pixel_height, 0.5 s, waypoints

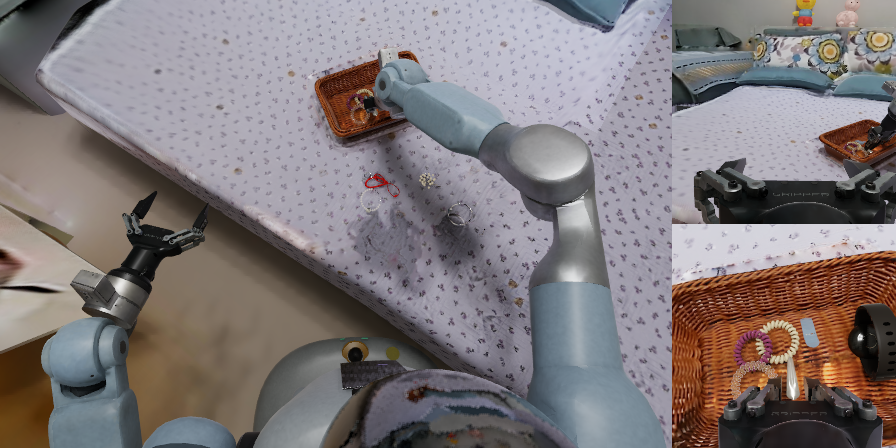R 106 897 645, -8 89 44, 98 0 19, 25. L -286 662 283, 25 26 93, 97 -3 -25, 104. Camera 926, 0 94 33, 100 0 0

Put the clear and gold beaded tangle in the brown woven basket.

R378102072500500500501
